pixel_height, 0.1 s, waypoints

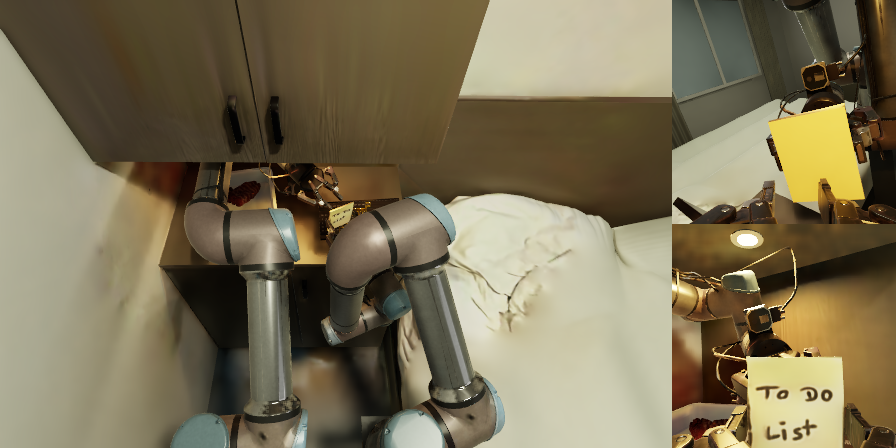R 30 922 664, -48 -4 88, 88 6 48, 79. L 10 921 719, 71 29 -64, -71 25 -66, 37. Camera 1088, 1 82 57, 100 -2 0

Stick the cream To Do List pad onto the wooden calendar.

R367220127479518491459 L357184168537486483463
